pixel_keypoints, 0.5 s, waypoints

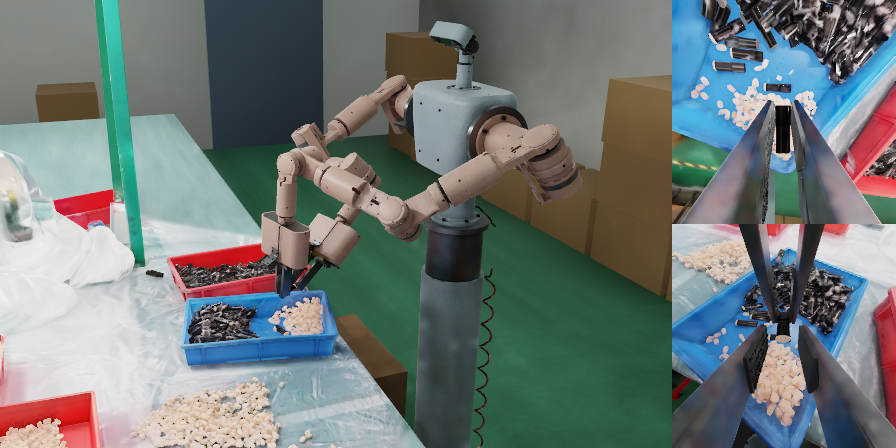R -98 146 1769, -59 77 -23, -67 -31 68, 28. L -133 164 1744, -7 93 36, -66 -31 68, 14. Camera 865, 0 -94 -34

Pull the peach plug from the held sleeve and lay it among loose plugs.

R488532500464590504457584496 L449534498444597496450604499
